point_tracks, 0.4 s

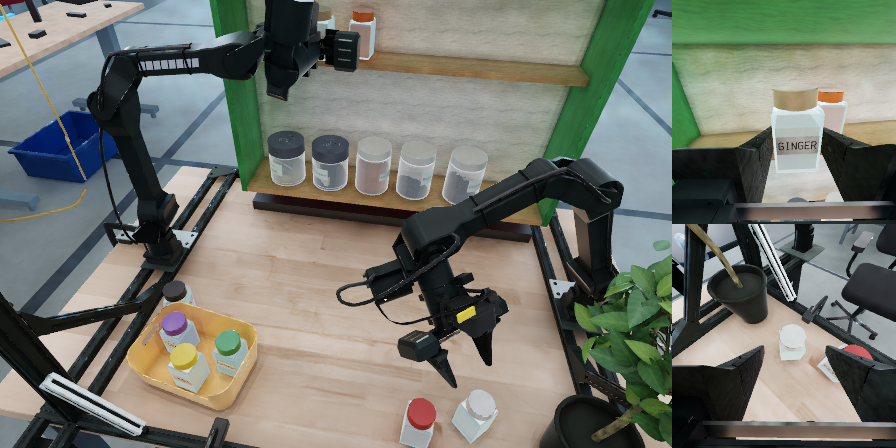R 211 230 641, 35 94 0, -86 32 -39, 70. L -32 -352 763, 27 -61 74, 96 19 -19, 44. Camera 717, 1 -75 -66
0: (442.3, 298.2, 0.642)
1: (489.2, 356.2, 0.659)
2: (447.5, 382.6, 0.623)
10: (297.4, 56.6, 0.674)
11: (335.6, 39.3, 0.757)
12: (303.2, 35.8, 0.769)

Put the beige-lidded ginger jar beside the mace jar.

0: (442.2, 298.2, 0.642)
1: (489.3, 356.1, 0.659)
2: (447.2, 382.6, 0.623)
10: (299.7, 53.2, 0.689)
11: (331.9, 36.0, 0.774)
12: (309.2, 33.6, 0.783)
